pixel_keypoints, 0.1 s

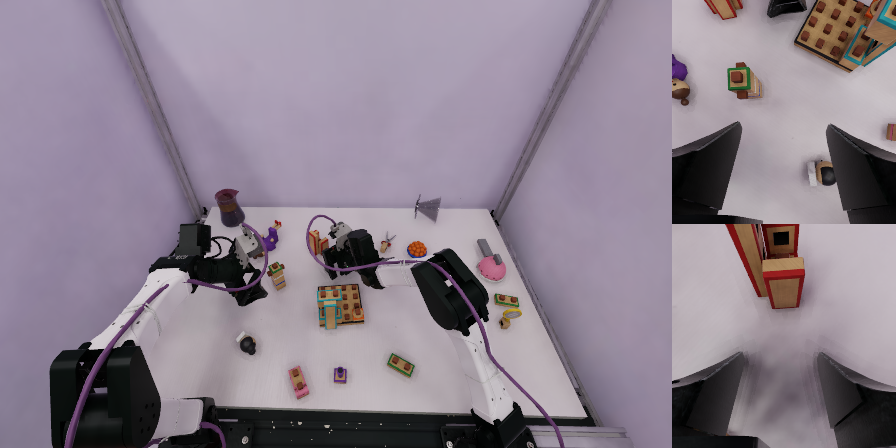R -3 123 1005, -56 -15 82, 78 -43 46, 75. L -202 146 788, 69 8 72, 54 61 -59, 85. Camera 825, -1 -70 -71

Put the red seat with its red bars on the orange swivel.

R515558514482550506501529501 L378588500432608497414562503
